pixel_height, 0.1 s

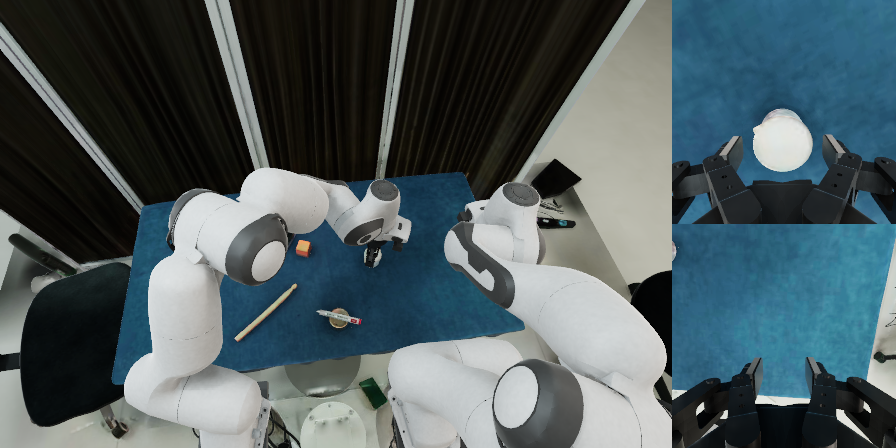R 354 944 426, 0 100 0, 97 0 22, 39. L 110 1079 524, -1 100 -2, -28 -2 -96, 71. Camera 1137, 0 86 50, 100 0 0

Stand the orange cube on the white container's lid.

R470264192500500500501 L374251071500500500501
